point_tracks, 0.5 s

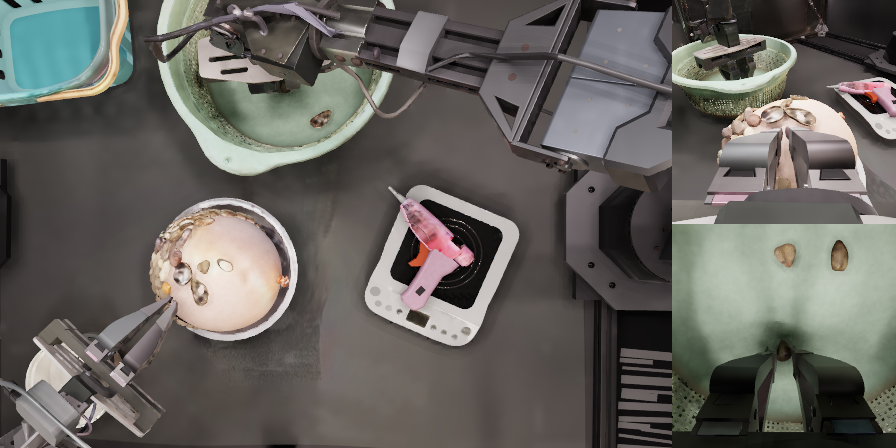R -67 -179 664, 9 -1 100, 99 -9 -9, 12. L -184 90 554, 65 -73 20, 75 66 -3, 2. Camera 689, -8 3 -100
0: (262.7, 56.6, 0.545)
1: (272.2, 87.2, 0.666)
2: (296.2, 84.5, 0.663)
10: (82.6, 395.1, 0.530)
11: (173.5, 313.4, 0.554)
12: (158.6, 300.0, 0.555)

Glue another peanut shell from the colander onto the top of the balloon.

0: (302.4, 82.4, 0.412)
1: (304.7, 115.1, 0.532)
2: (328.5, 109.0, 0.531)
10: (82.6, 394.9, 0.530)
11: (173.8, 313.8, 0.554)
12: (158.3, 299.7, 0.555)
